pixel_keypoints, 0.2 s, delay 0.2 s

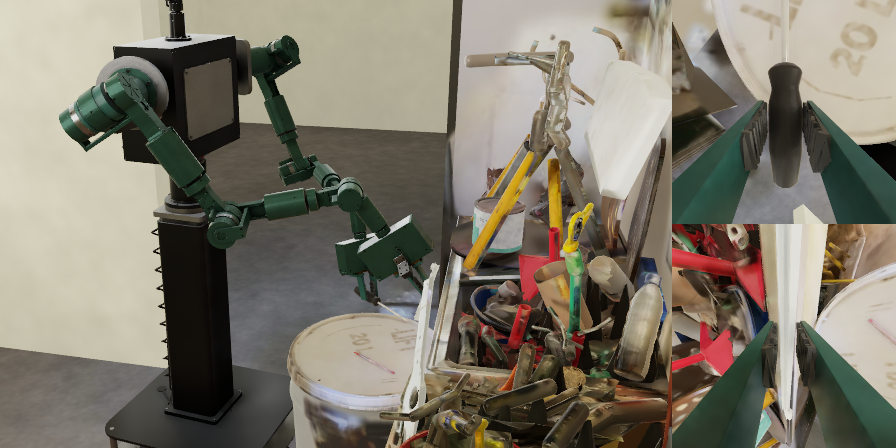R 208 147 1741, 60 76 25, -79 50 37, 16. L 95 200 2139, 16 97 16, -82 22 -53, 29. Camera 803, 0 -94 -34

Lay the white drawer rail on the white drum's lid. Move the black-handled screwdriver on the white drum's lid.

R554536504588590505580596501 L528541503528604505538599501
